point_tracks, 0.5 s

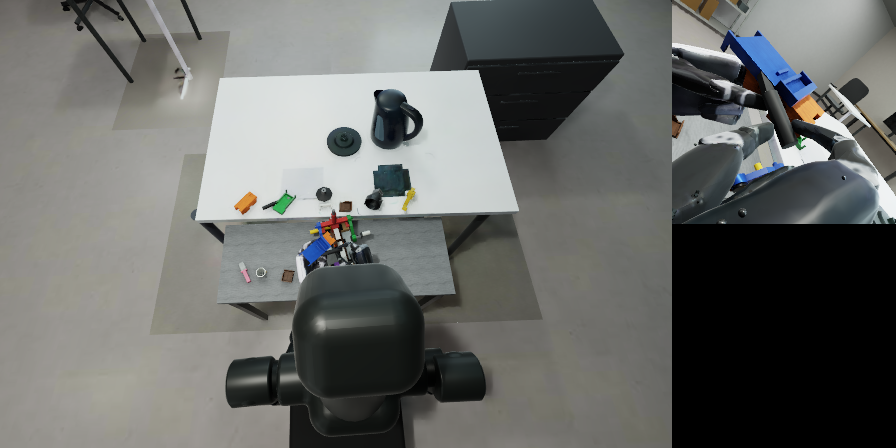R 5 84 986, -90 -35 26, 26 -91 -34, 13, tips -2 102 165, -2 141 179, -10 98 117, -31 99 119, -48 100 120. L -51 76 996, 71 -69 -13, -69 -72 7, 40, tips -7 108 159, -6 171 168, 8 110 110, 33 113 109, 41 114 111. Camera 1092, -2 -40 -92
0: (372.3, 264.9, 0.955)
1: (336.1, 254.9, 0.992)
2: (338.8, 245.7, 0.980)
3: (-0.002, 0.102, 0.165)
4: (-0.002, 0.141, 0.179)
5: (-0.010, 0.098, 0.117)
6: (-0.031, 0.099, 0.119)
7: (-0.048, 0.100, 0.120)
10: (294.6, 272.5, 1.011)
11: (314.0, 240.9, 0.998)
12: (326.7, 254.3, 0.993)
13: (-0.007, 0.108, 0.159)
14: (-0.006, 0.171, 0.168)
15: (0.008, 0.110, 0.110)
16: (0.033, 0.113, 0.109)
17: (0.041, 0.114, 0.111)

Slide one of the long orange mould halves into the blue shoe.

0: (372.4, 264.6, 0.955)
1: (336.8, 252.6, 0.989)
2: (338.4, 247.1, 0.982)
4: (-0.002, 0.140, 0.179)
10: (294.5, 273.2, 1.012)
11: (317.1, 245.6, 0.996)
12: (321.5, 249.9, 0.994)
